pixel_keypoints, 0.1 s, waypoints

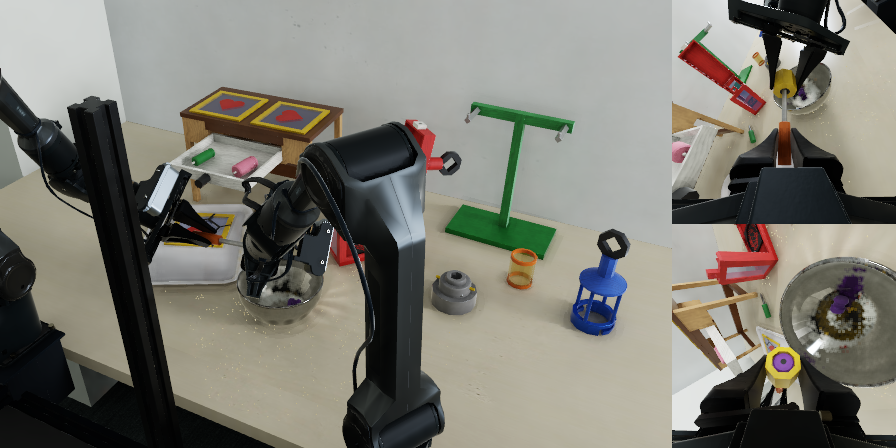R -116 39 1030, -18 15 97, -20 96 -18, 38. L -213 18 1060, 84 44 32, -30 87 -39, 15. Camera 706, 0 -84 -54

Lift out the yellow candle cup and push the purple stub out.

R434525501431531498428548505 L299470503365528509369512503
